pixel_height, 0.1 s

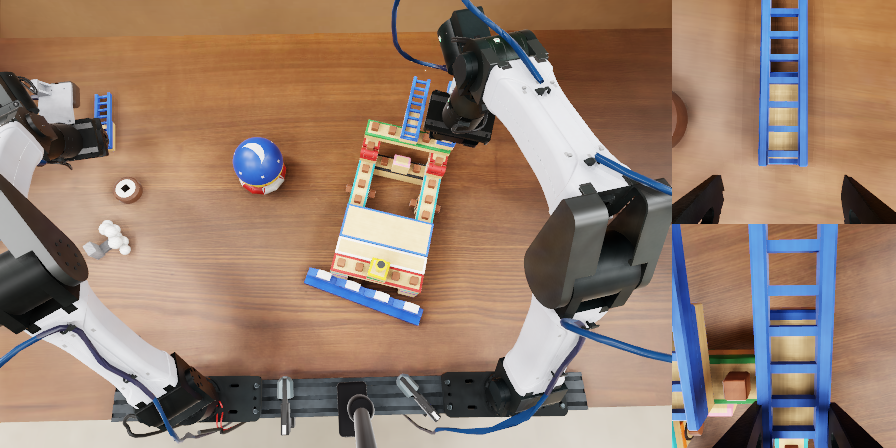R 198 648 368, 4 99 16, 97 0 -25, 31. L -465 714 394, -8 87 49, 99 0 16, 55. Camera 780, 0 95 30, 100 0 0

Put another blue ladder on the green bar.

R448137128498500500469 L090141065500500500501
